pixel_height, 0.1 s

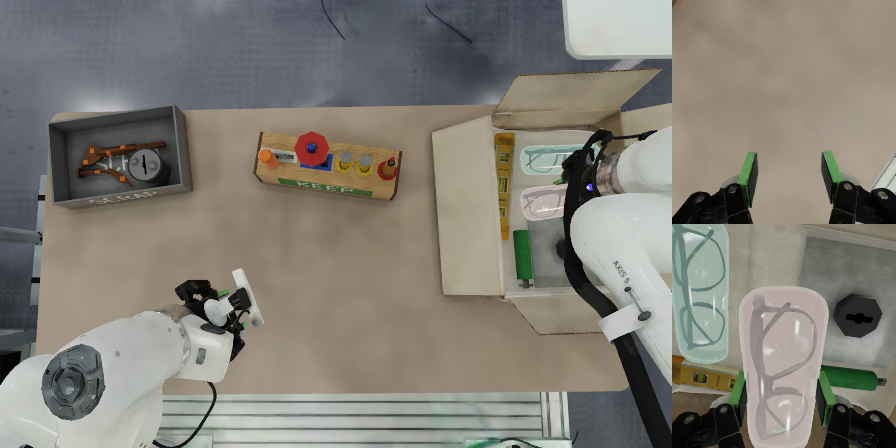R 409 797 136, 0 100 0, 14 0 -99, 61. L -193 768 -64, 21 97 13, 52 0 -85, 60. Camera 904, -1 99 11, 100 1 0

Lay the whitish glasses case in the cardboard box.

R568196099500505500460 L231311137500500500499
